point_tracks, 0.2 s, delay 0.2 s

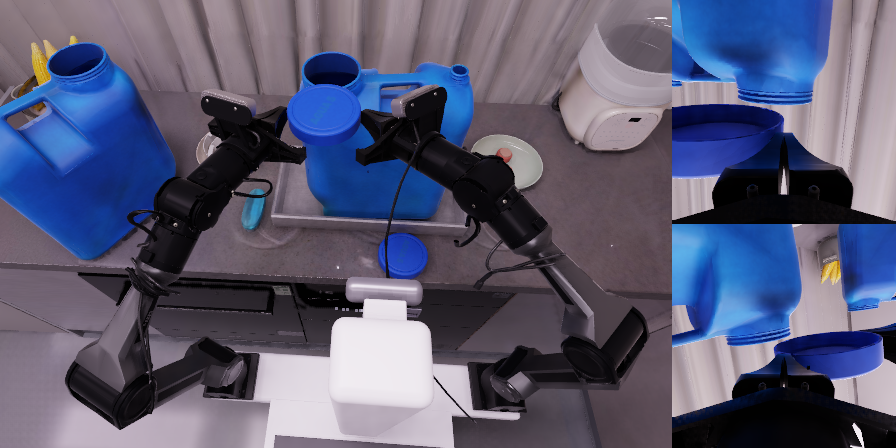R 52 -172 621, -64 -55 54, -77 47 -44, 0. L -90 -176 621, 44 -69 57, -90 -34 28, 0. Camera 857, -1 -52 -85
0: (424.6, 151.5, 0.557)
1: (372.6, 116.3, 0.626)
2: (363.6, 120.6, 0.617)
10: (236.9, 159.6, 0.552)
11: (275.3, 114.2, 0.624)
12: (285.9, 117.5, 0.618)

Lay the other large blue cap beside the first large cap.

0: (410.5, 195.1, 0.615)
1: (360.7, 164.3, 0.687)
2: (352.9, 168.4, 0.676)
10: (245.1, 206.1, 0.609)
11: (282.7, 165.0, 0.687)
12: (292.0, 168.3, 0.681)
